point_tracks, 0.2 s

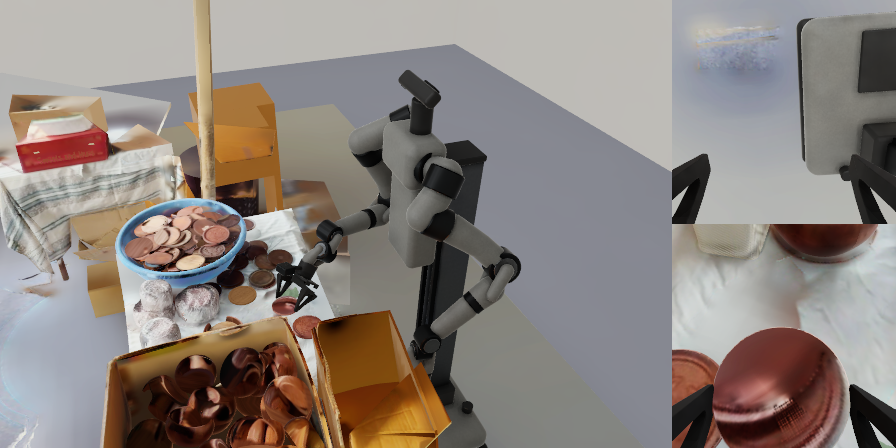R -146 235 1785, -49 87 -1, -70 -39 59, 81. L 233 526 1751, -9 83 55, -24 -55 80, 89. Base. Camera 1256, 0 -83 -56
0: (307.4, 267.2, 1.786)
1: (299.0, 309.8, 1.755)
2: (277.0, 294.0, 1.815)
10: (421.4, 373.6, 1.685)
11: (408.6, 387.5, 1.794)
12: (421.2, 416.6, 1.707)
base: (0.000, 0.000, 0.000)

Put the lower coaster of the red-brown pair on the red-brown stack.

0: (311.6, 268.3, 1.778)
1: (306.4, 311.3, 1.747)
2: (282.4, 298.0, 1.796)
10: (421.4, 373.6, 1.685)
11: (408.5, 387.5, 1.795)
12: (421.2, 416.6, 1.707)
